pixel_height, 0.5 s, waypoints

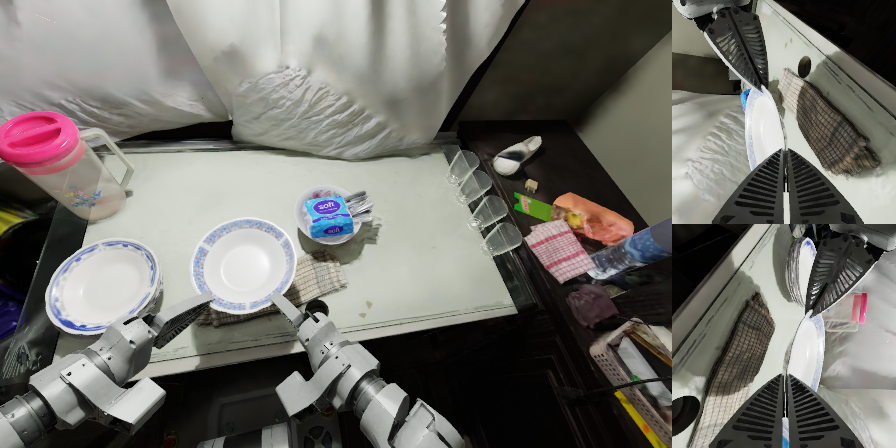R -33 581 155, -58 49 65, -39 -87 31, 3. L -167 580 147, 51 50 70, -30 87 -40, 3. Base. Camera 729, 12 86 50, 99 -14 0

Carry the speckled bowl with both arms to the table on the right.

R279299150500500500497 L204301148500500500518 B500500500
